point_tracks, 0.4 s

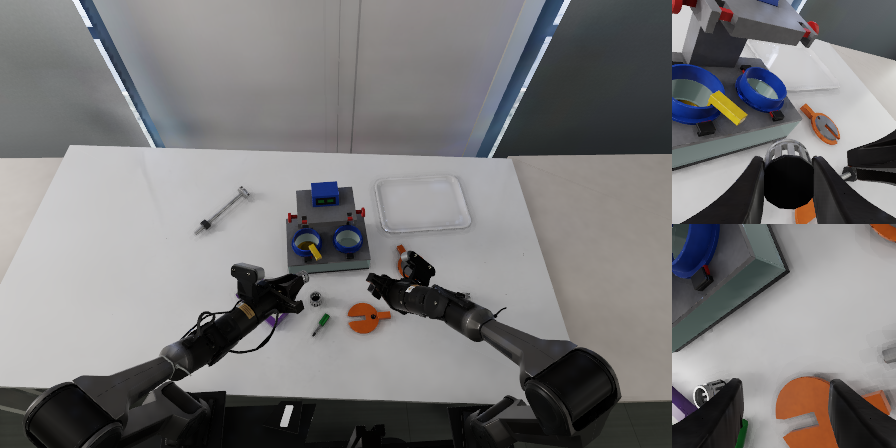R 108 159 935, -41 5 91, 78 54 32, 49. L -89 122 863, 62 -41 67, 77 12 -63, 29. Camera 960, 1 -55 -84
0: (412.0, 298.0, 0.826)
1: (371.1, 284.8, 0.924)
2: (392.8, 299.1, 0.946)
10: (253.0, 311.4, 0.782)
11: (303.0, 282.8, 0.847)
12: (287.1, 278.2, 0.878)

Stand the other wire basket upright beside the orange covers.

0: (418.1, 296.1, 0.804)
1: (372.4, 283.2, 0.896)
2: (390.4, 303.5, 0.916)
10: (265.8, 317.4, 0.769)
11: (320.1, 290.0, 0.815)
12: (310.5, 285.5, 0.844)
